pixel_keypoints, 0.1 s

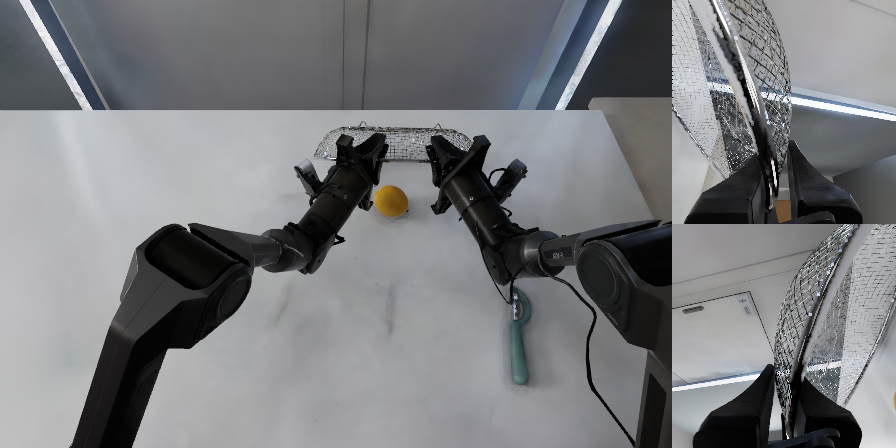R 167 -128 765, -38 -79 48, -22 58 78, 14. L 69 -131 762, 54 -76 36, -24 -55 -80, 14. Camera 714, 0 -57 -82

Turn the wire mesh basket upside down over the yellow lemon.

R635476484600383488594401484 L501471494538380498540398494
